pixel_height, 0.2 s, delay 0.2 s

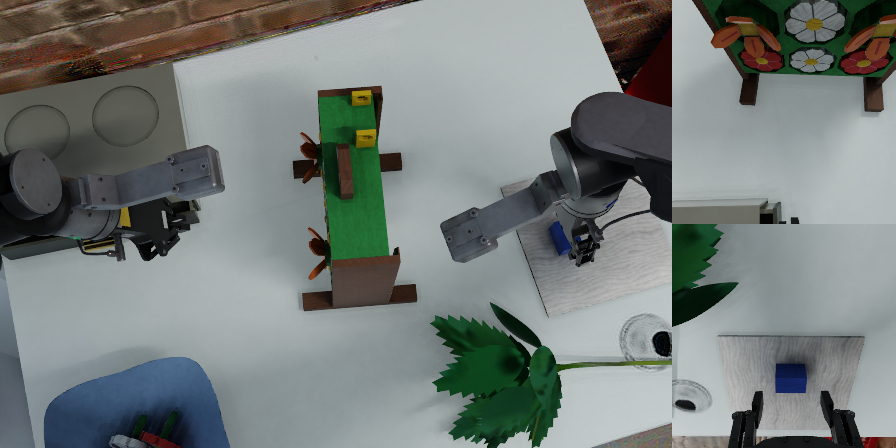R 261 908 274, 16 99 5, -28 0 96, 55. L -183 932 285, 40 90 18, 21 10 -97, 3. Camera 980, 0 96 29, 100 0 0

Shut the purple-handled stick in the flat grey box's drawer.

R568226073500500499499 L176216048504500501501
